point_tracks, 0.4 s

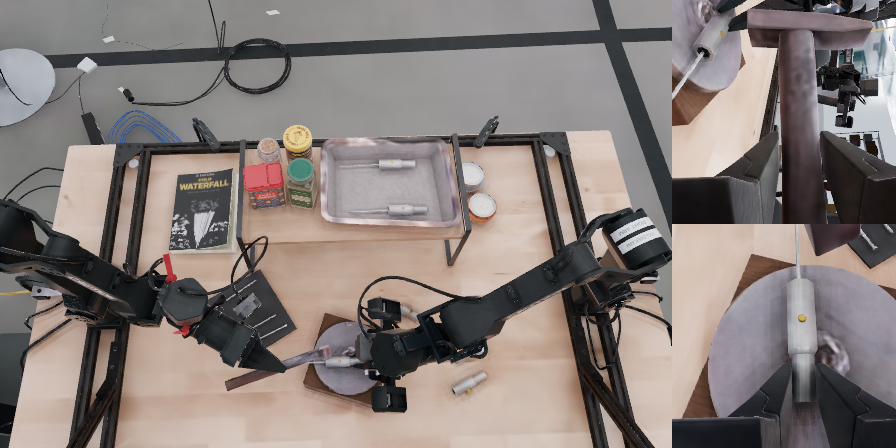R 43 241 963, -61 33 72, -2 -91 41, 12. L -94 233 892, 87 50 2, 12 -18 -98, 22. Camera 1046, 0 -42 -91
0: (408.4, 349.2, 0.877)
1: (360.4, 369.7, 0.957)
2: (359.8, 351.4, 0.969)
10: (214.7, 330.3, 0.890)
11: (278.8, 367.6, 0.872)
12: (278.4, 365.7, 0.912)

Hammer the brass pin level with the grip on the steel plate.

0: (408.4, 349.3, 0.877)
1: (360.2, 366.3, 0.959)
2: (359.8, 354.8, 0.967)
10: (170.0, 348.2, 0.895)
11: (236.5, 373.1, 0.933)
12: (236.6, 364.4, 0.950)
